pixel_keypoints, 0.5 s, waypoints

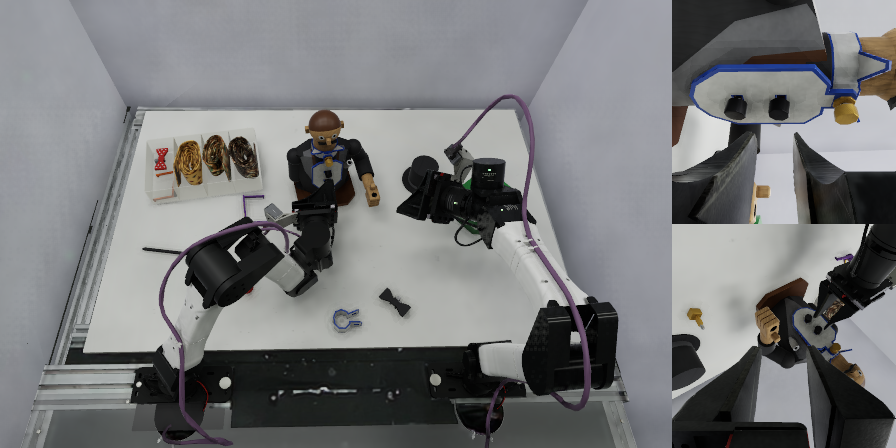R 160 -35 938, -65 -24 73, -74 -5 -67, 41. L -21 -86 1017, -11 -88 46, 3 -47 -88, 27. Camera 962, 3 -50 -87

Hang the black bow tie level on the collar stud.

R620495500581477498565474502 L496516494491438491491456497
